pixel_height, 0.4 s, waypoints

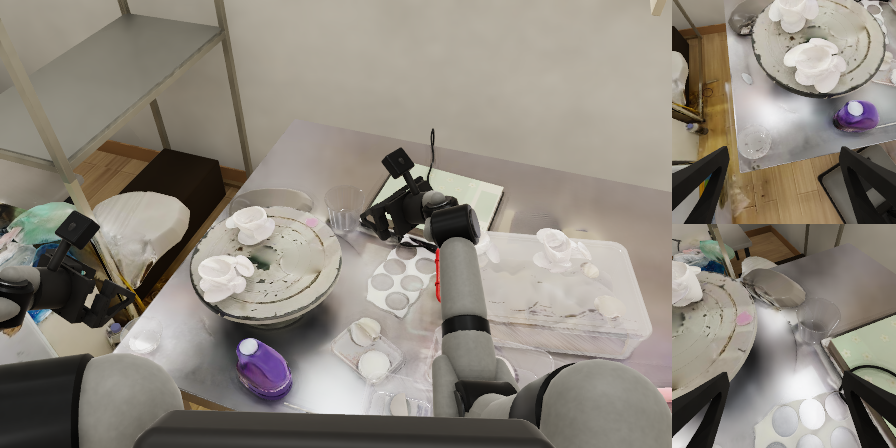R 71 695 754, -58 53 62, 74 2 68, 90. L -370 635 521, 38 71 60, 84 1 -54, 88. Camera 906, -2 70 71, 100 3 0

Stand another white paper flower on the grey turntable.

R463219197496500492501 L108286270500500500501
